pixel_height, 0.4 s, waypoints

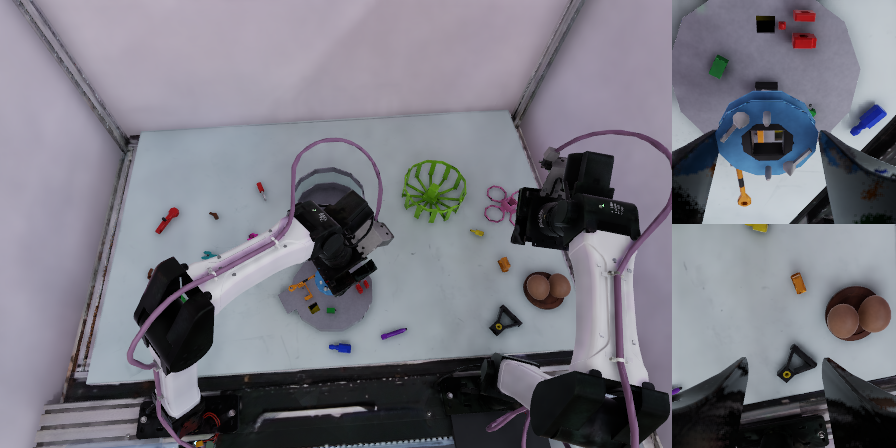R 364 708 368, 8 86 50, 99 0 -16, 51. L -15 819 337, 24 96 13, 49 0 -87, 71. Camera 923, -1 87 49, 100 1 0

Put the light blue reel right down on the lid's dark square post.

R530237215500500500501 L333276090499499500489
